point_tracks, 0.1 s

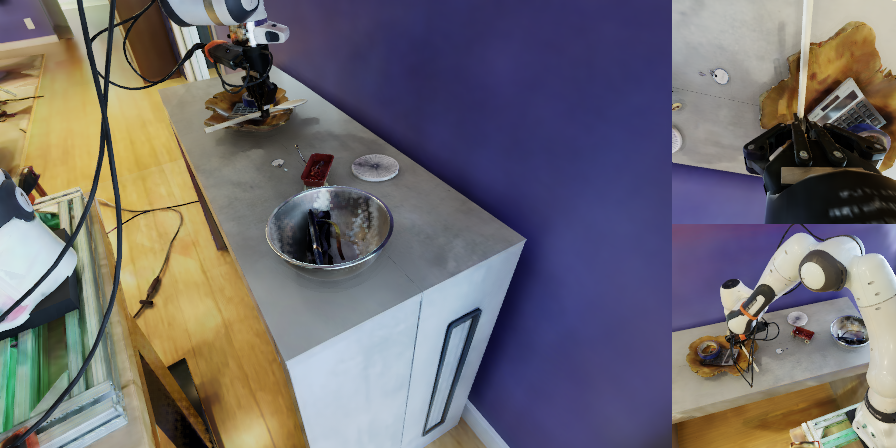R -187 -289 951, 6 77 64, -66 -45 60, 9. Camera 439, -6 -76 -64
0: (255.0, 64.2, 0.875)
1: (267.1, 114.1, 0.943)
2: (261.1, 111.1, 0.960)

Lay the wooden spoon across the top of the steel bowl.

0: (254.1, 58.1, 0.863)
1: (265.6, 108.6, 0.933)
2: (261.3, 106.5, 0.946)
